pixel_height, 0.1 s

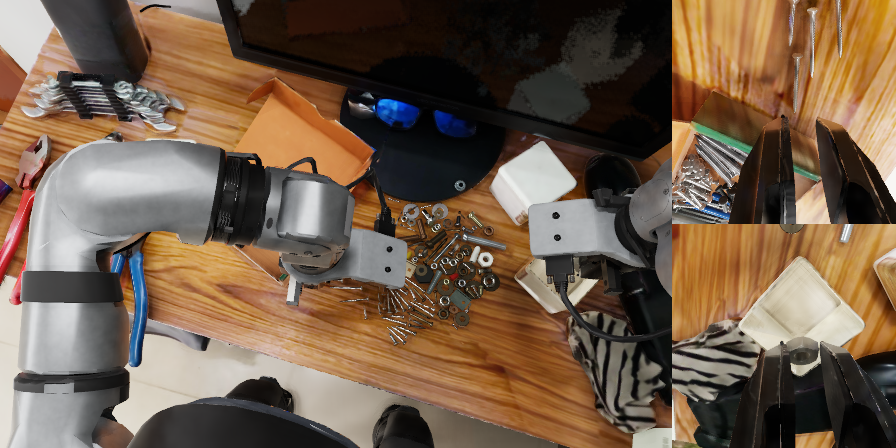R 251 580 131, -7 100 -5, 4 5 100, 17. L -24 636 131, -2 100 -2, -11 -2 -99, 14. Camera 669, 0 96 28, 100 0 0

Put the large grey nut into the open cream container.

R575261066503500500483 L318276017501501499499
